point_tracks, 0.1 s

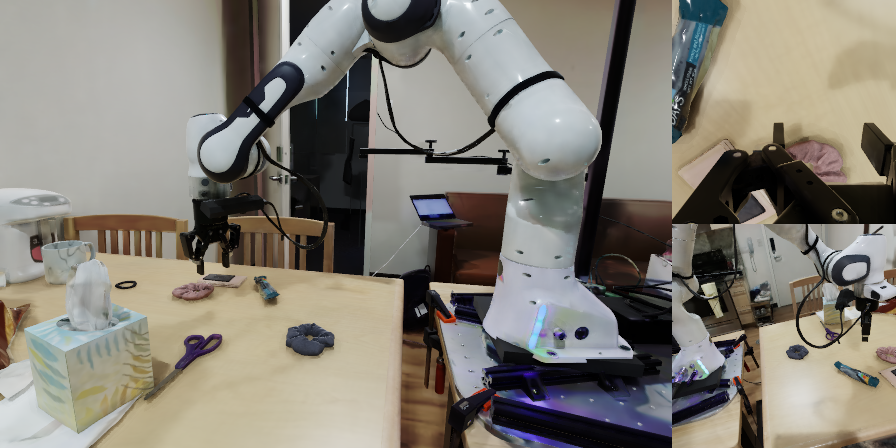R -291 103 843, -4 97 25, -65 16 -74, 61. Camera 387, 2 -98 -22
0: (211.3, 218.2, 0.813)
1: (228.7, 263.1, 0.873)
2: (197.7, 271.8, 0.813)

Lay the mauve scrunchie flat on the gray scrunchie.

0: (194.0, 223.6, 0.835)
1: (212.6, 267.6, 0.893)
2: (181.1, 276.2, 0.832)
